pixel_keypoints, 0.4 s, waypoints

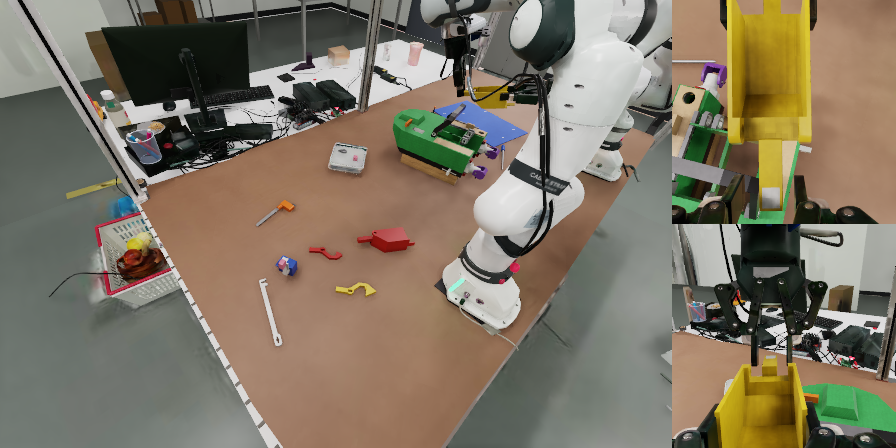R 552 -431 956, -91 -14 38, 37 -67 64, 57. L 432 -460 998, 33 75 57, -38 66 -65, 38. Camera 752, 7 -67 -74

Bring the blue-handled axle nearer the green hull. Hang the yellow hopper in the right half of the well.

R709304500666309514666303487 L622248497623309500625300500
